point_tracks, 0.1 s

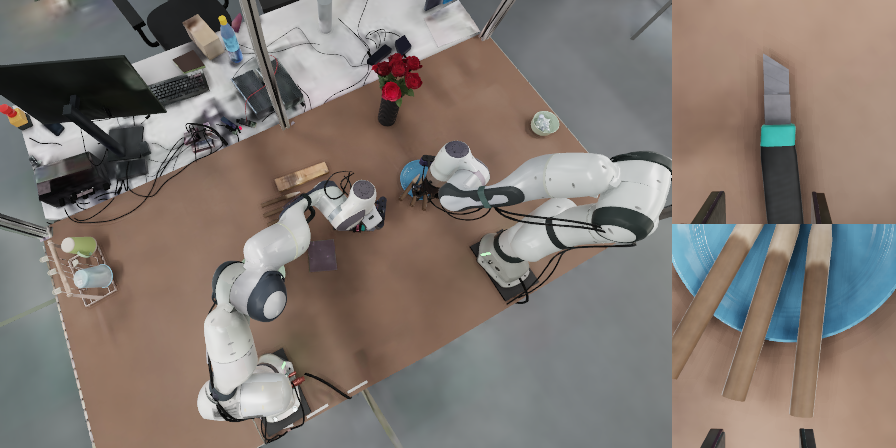R 357 -104 1302, -3 36 93, 99 12 -2, 41. L 91 -9 1325, 1 30 96, -13 95 -29, 49. Camera 1343, 0 -29 -96
0: (432.7, 184.6, 1.190)
1: (416.2, 197.7, 1.303)
2: (431.0, 199.5, 1.302)
10: (359.8, 212.2, 1.210)
11: (357.0, 229.7, 1.315)
12: (358.8, 214.0, 1.335)

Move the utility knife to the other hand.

0: (438.4, 184.9, 1.194)
1: (421.6, 198.4, 1.306)
2: (436.4, 201.6, 1.302)
10: (360.4, 212.3, 1.217)
11: (357.5, 229.7, 1.321)
12: (359.1, 214.0, 1.342)
